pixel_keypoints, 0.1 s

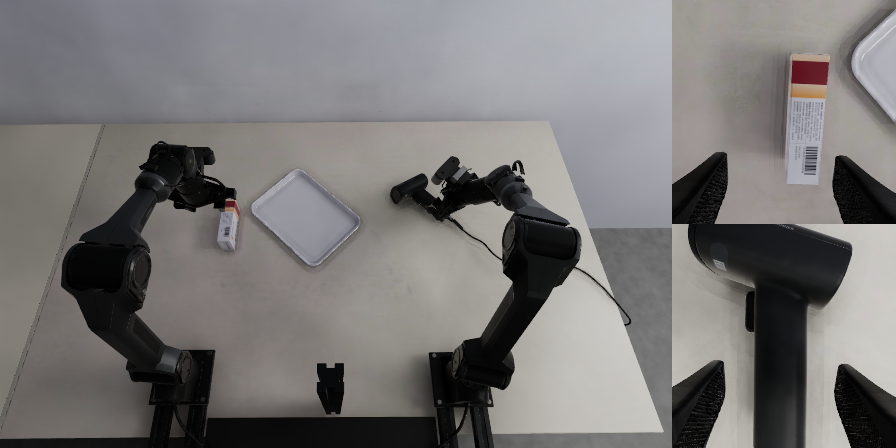R 267 -62 1047, -40 11 91, 67 -64 37, 65. L -302 -43 942, 0 33 94, 100 0 0, 61. Camera 956, 0 -47 -88

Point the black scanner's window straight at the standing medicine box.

R622458528584482528601455523 L355441500391473500355473500
